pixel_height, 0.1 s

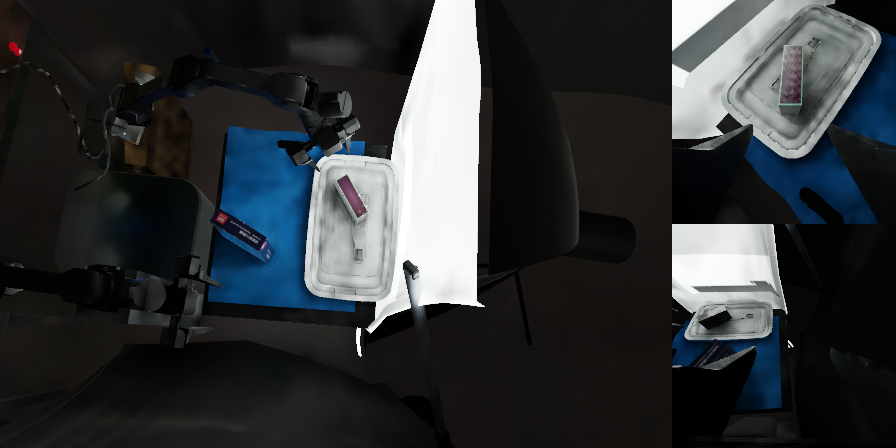R -259 1130 55, 76 64 -11, -14 0 -99, 86. L -11 1303 437, 33 82 -46, -84 4 -53, 86. Camera 1408, 0 98 20, 100 0 0

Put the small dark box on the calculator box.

R213307278500500500500 L335165088499504499501
